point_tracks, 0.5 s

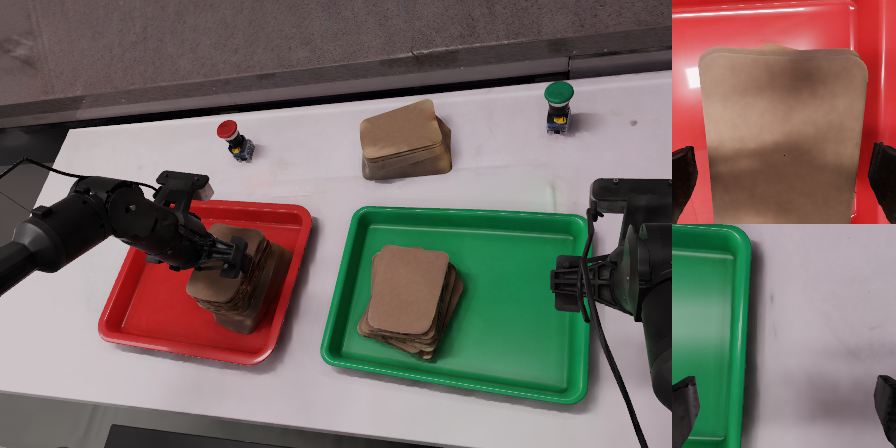R 302 61 564, 36 14 92, 93 1 -36, 99. L -168 52 794, 36 33 87, 90 12 -42, 99. Camera 716, -31 -48 -82
0: (658.1, 280.0, 0.453)
1: (572.9, 282.6, 0.585)
2: (707.5, 288.5, 0.542)
10: (163.4, 234.4, 0.689)
11: (252.5, 267.2, 0.769)
12: (183.4, 254.9, 0.819)

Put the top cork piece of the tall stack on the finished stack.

0: (658.1, 280.1, 0.453)
1: (572.8, 282.8, 0.585)
2: (707.8, 288.6, 0.542)
10: (163.6, 236.1, 0.689)
11: (252.0, 268.8, 0.769)
12: (184.0, 256.6, 0.818)
